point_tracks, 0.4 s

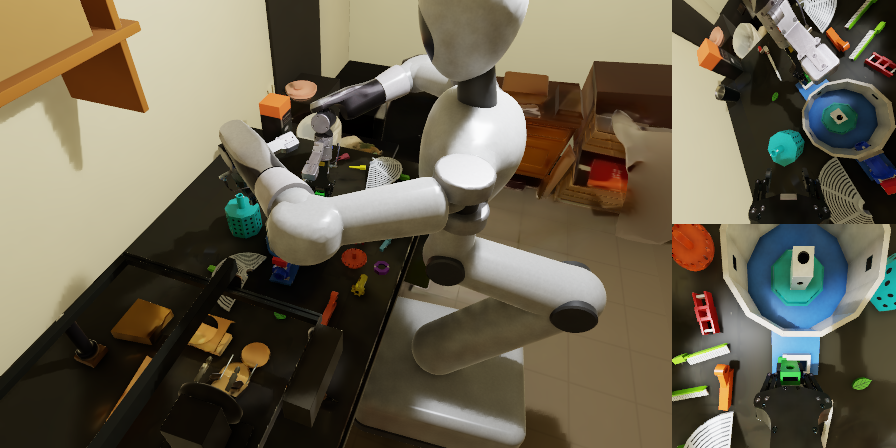R -51 -88 1438, -7 87 48, -96 -18 20, 30. L -250 -89 1217, -14 30 94, 60 78 -16, 57. Camera 976, 0 -72 -69
0: (322.4, 162.4, 1.380)
1: (327.7, 198.3, 1.433)
2: (313.1, 195.6, 1.443)
10: (243.2, 174.1, 1.104)
11: (253.6, 202.6, 1.211)
12: (237.9, 181.1, 1.223)

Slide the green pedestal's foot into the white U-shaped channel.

0: (320.5, 162.2, 1.381)
1: (321.5, 197.2, 1.437)
2: (315.7, 196.1, 1.441)
10: (243.2, 174.1, 1.104)
11: (253.7, 202.7, 1.211)
12: (237.9, 181.0, 1.223)
